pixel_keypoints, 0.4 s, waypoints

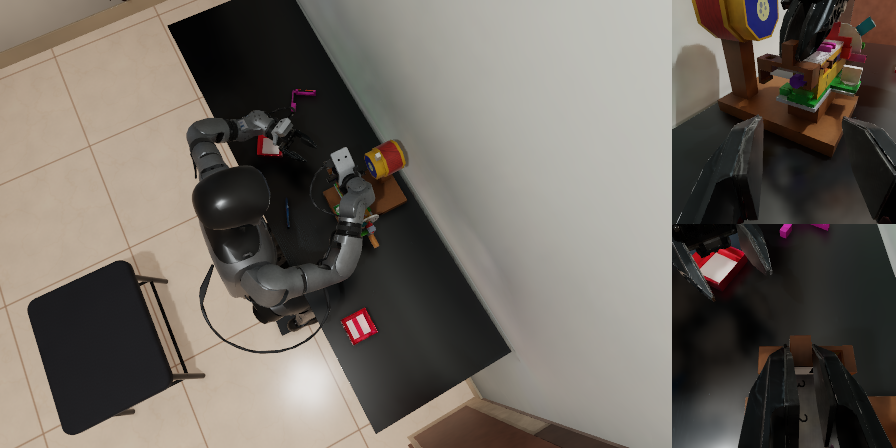R 2 -165 1210, -36 -52 77, 89 -45 11, 12. L -79 -206 1242, 85 52 -6, -52 82 -23, 47. Camera 1257, 0 -28 -96

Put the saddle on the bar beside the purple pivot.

R519445498499419499505414498 L438363500466410499480379501
